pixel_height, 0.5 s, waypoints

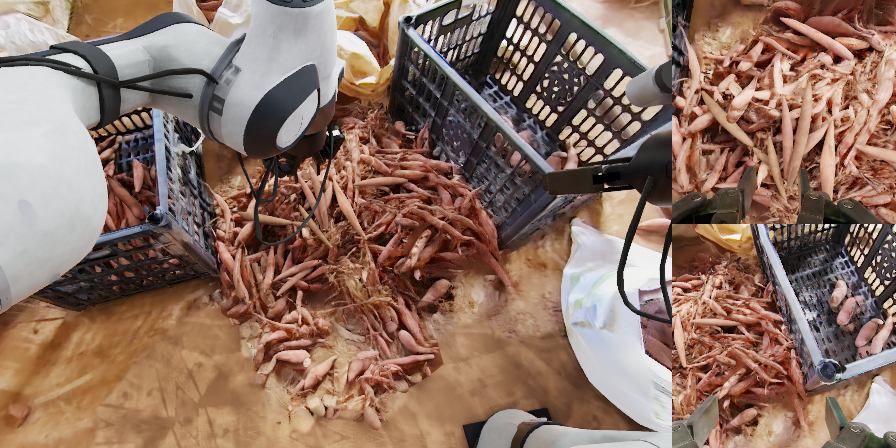R 302 411 254, -11 87 47, 98 2 18, 88. L -71 558 365, -6 100 8, 91 2 41, 38. Camera 801, -3 91 42, 100 3 0

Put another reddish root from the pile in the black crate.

L343194168503500500499
